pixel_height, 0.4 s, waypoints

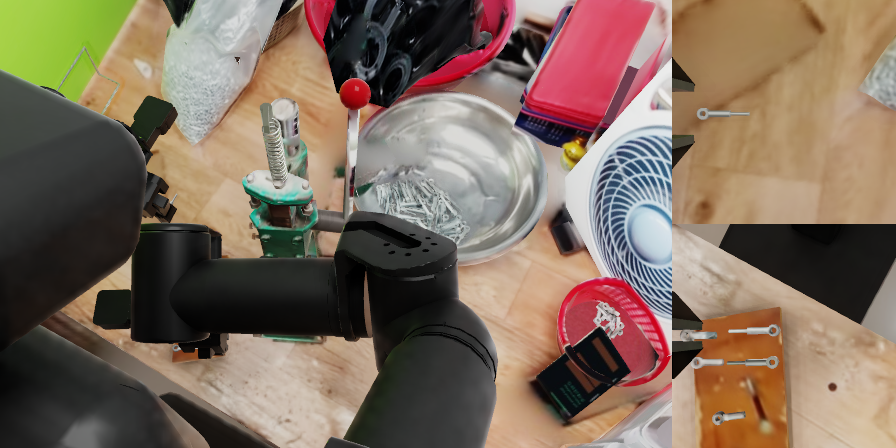R -173 903 243, 1 100 0, 0 0 100, 9. L -293 913 459, 5 99 12, 92 -1 -38, 33. Camera 947, 0 90 43, 100 0 0

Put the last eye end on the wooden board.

R221346031500501501491 L162211019502499500492
